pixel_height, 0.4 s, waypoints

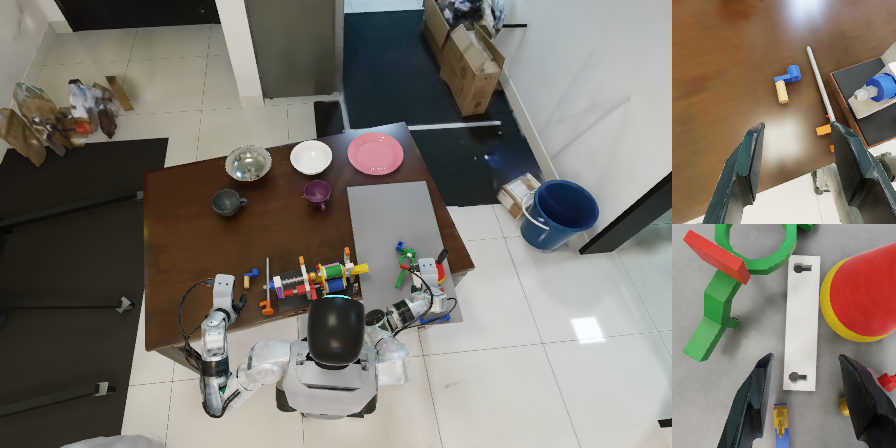R 283 1192 473, -2 82 58, 100 -2 7, 51. L -287 1085 408, 11 62 78, 99 -1 -13, 50. Camera 1235, 0 86 51, 100 0 0

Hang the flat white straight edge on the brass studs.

R420287020500500501499 L236294150500500500501
